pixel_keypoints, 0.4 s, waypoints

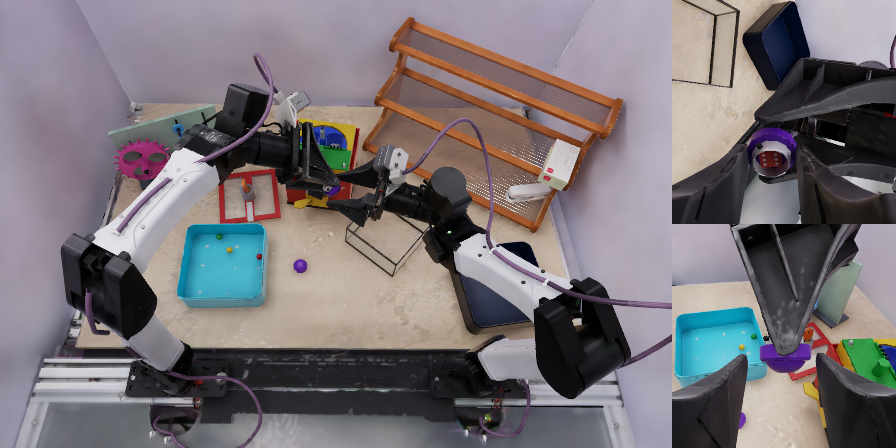R 3 -64 808, -96 -28 6, 29 -89 36, 52. L -15 -80 808, 86 10 51, 52 -15 -84, 36. Camera 963, 2 -48 -88

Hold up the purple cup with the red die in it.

R564475500495474498508420499 L431420500495433519490437482
